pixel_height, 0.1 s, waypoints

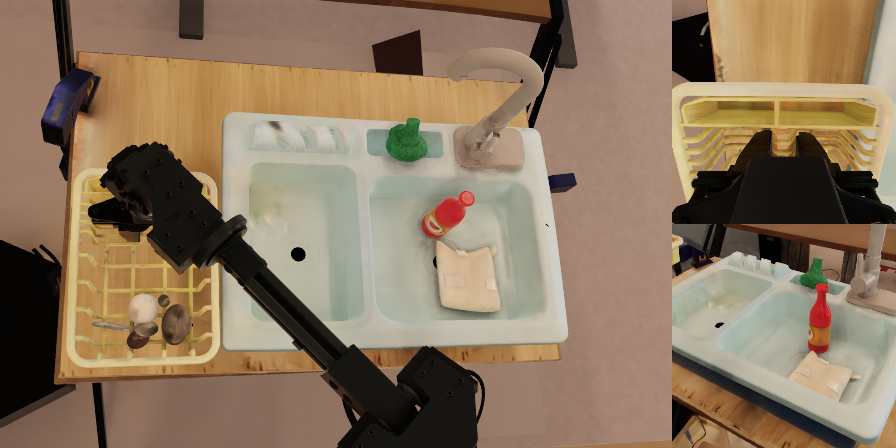R -36 652 183, -2 100 1, 100 2 7, 18. Camera 780, 21 93 29, 98 -22 0

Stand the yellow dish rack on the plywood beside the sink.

R144241083497502497482
